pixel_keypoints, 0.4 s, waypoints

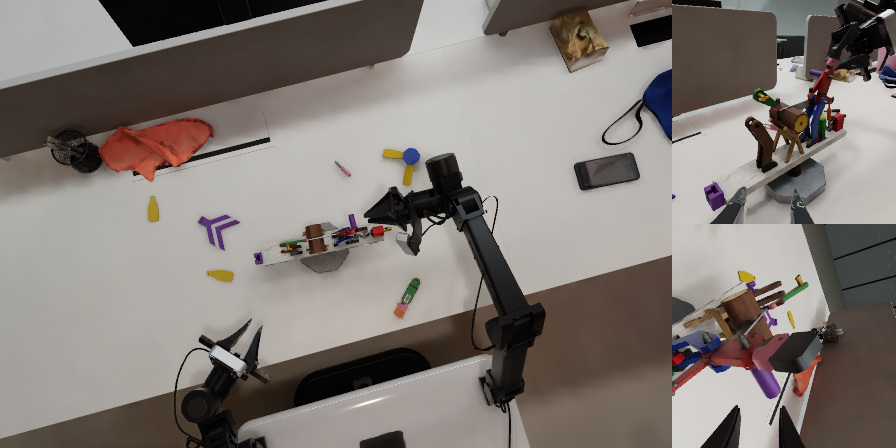R 78 -16 1145, -91 23 34, -41 -44 -80, 22. L -175 220 1122, 51 -84 17, 86 50 -9, 24. Camera 1353, 0 -16 -99

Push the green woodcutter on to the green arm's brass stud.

R595476496545511488538481504 L388728500428664500409644501
